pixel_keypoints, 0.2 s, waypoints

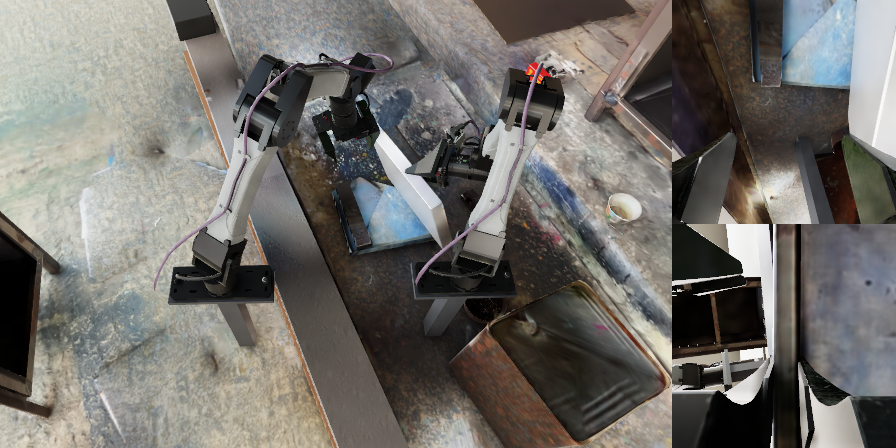R 190 -131 1180, -88 -20 43, 31 44 84, 17. L 40 -183 1182, 8 35 93, 94 -34 5, 87. Camera 1296, 3 -50 -86

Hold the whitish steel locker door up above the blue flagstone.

R616435500568419503570424492 L520345493552369484512404493
